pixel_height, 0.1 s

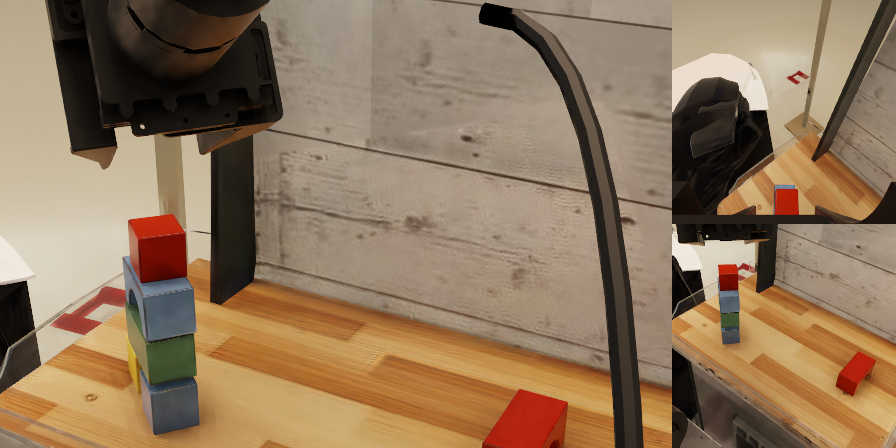R -96 213 552, -32 50 81, 93 -1 37, 51. Camera 390, 0 42 91, 100 0 0

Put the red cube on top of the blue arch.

done
